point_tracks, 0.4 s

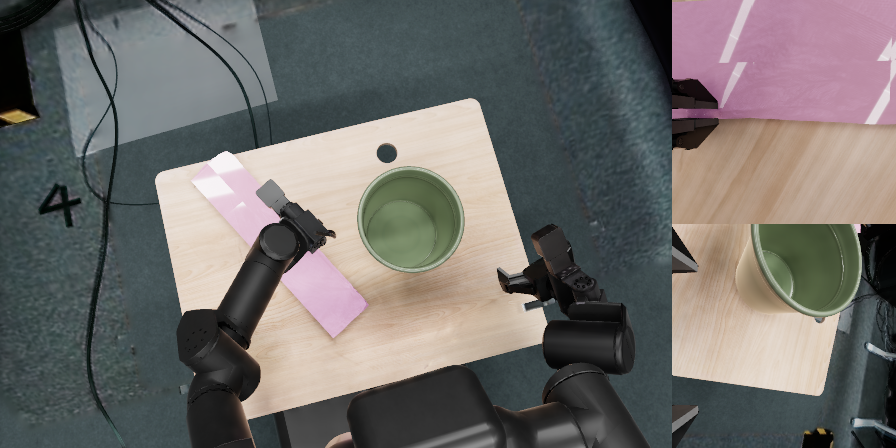R 360 61 1242, -28 -34 90, 86 -50 8, 107. L -66 38 1457, 1 17 99, 74 -67 11, 9. Camera 1457, 0 -18 -98
0: (557.3, 281.2, 1.134)
1: (493.4, 271.7, 1.237)
2: (547.9, 238.8, 1.247)
10: (304.5, 232.2, 1.338)
11: (312.0, 236.3, 1.458)
12: (302.7, 244.7, 1.455)

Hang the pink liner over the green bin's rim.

10: (316.8, 245.0, 1.315)
11: (312.0, 238.6, 1.434)
12: (305.5, 244.6, 1.432)
